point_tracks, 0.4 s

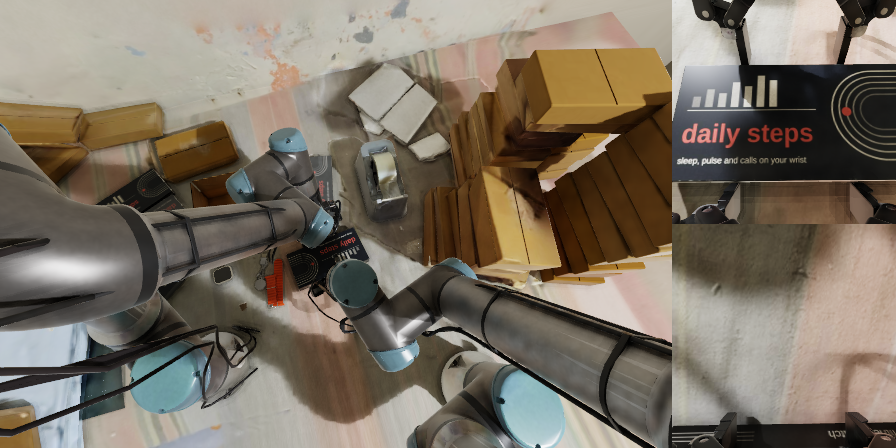R 2 144 753, -9 17 98, -92 37 -15, 87. L -47 43 809, 19 71 67, -92 37 -14, 87. Camera 761, -3 -37 -93
0: (341.8, 279.7, 0.635)
1: (355.2, 270.6, 0.761)
2: (318.0, 286.7, 0.745)
10: (309.1, 207.2, 0.728)
11: (302.0, 246.3, 0.801)
12: (336.9, 232.0, 0.816)

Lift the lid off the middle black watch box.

0: (342.4, 277.4, 0.576)
1: (351.5, 270.2, 0.699)
2: (322.6, 282.7, 0.688)
10: (304.7, 193.2, 0.674)
11: (303.0, 234.3, 0.750)
12: (329.8, 223.5, 0.760)
